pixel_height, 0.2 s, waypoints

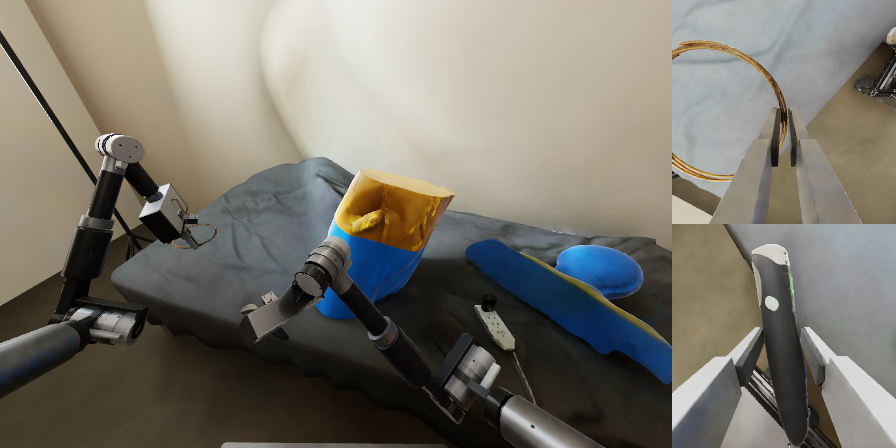R -154 519 305, -41 87 28, 74 14 66, 31. L -411 438 507, 19 98 8, 38 0 -93, 6. Base. Camera 588, 0 58 81, 100 -1 0

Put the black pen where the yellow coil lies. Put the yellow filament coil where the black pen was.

R270304054510520500469 L194244150500500500494 B500500500
